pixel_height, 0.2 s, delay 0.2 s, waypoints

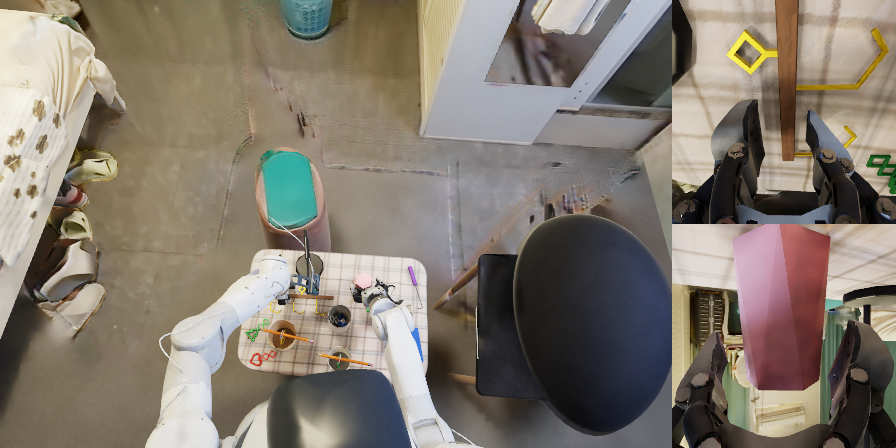R 115 1364 421, -25 70 67, -94 0 -35, 85. L -142 1418 399, 9 99 5, -4 5 -100, 34. Camera 1433, 2 91 42, 100 -2 0

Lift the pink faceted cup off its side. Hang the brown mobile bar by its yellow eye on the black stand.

R364283068500500500436 L287295013500499500466
